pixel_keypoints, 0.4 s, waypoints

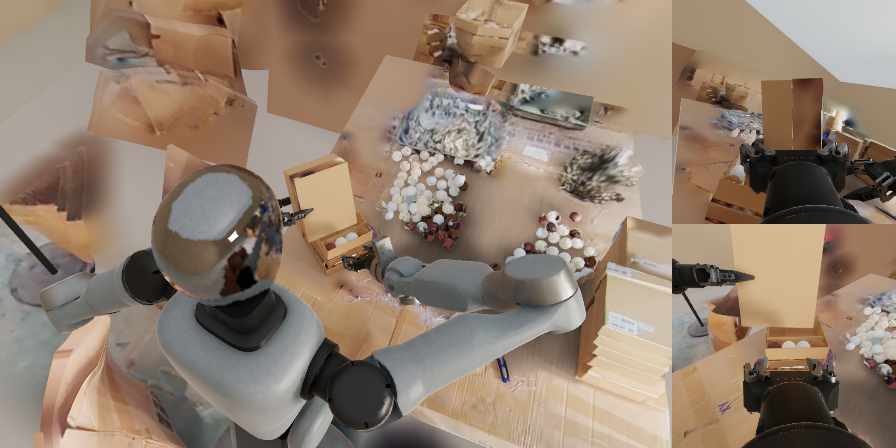R 49 79 1330, -37 -16 91, 88 -37 29, 71. L -87 -61 1334, 88 -36 30, 44 41 -80, 91. Camera 1273, 0 -62 -78

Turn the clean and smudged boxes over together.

R535555500504549501529533499 L432491500471461508469475491
